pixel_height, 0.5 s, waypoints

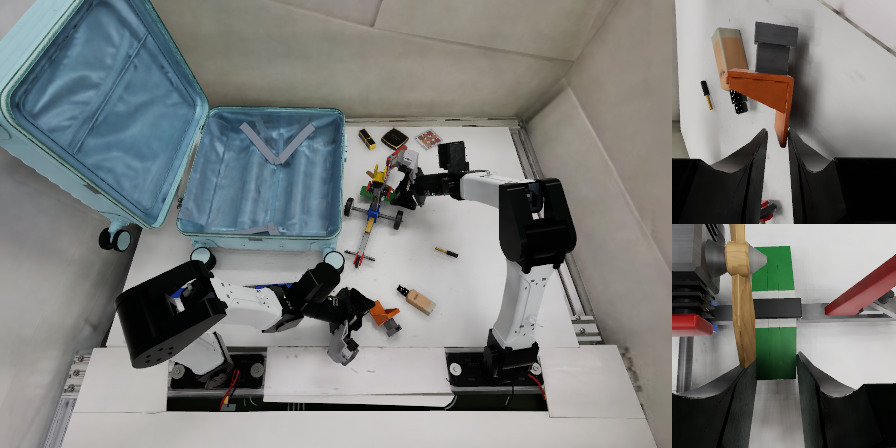R 161 817 567, -82 51 28, 32 0 95, 32. L 70 816 250, 85 52 -9, -52 79 -32, 17. Camera 850, -1 86 51, 100 1 0

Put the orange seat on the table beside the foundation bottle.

R395197034500500500490 L358306039500499501501
